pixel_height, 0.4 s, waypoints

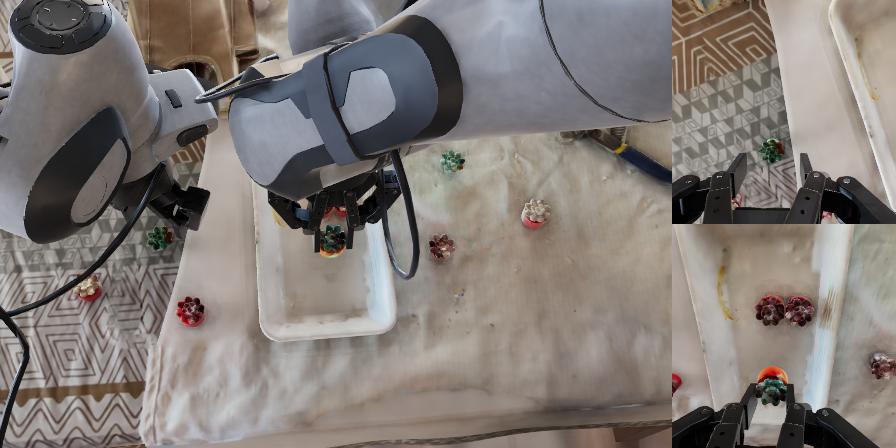R 12 773 324, 0 96 -27, 99 3 11, 31. L -182 787 348, 1 100 0, 96 0 -29, 55. Camera 849, 2 92 40, 100 -2 0

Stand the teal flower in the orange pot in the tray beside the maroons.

R328232071499499495487 L152227057500501500499
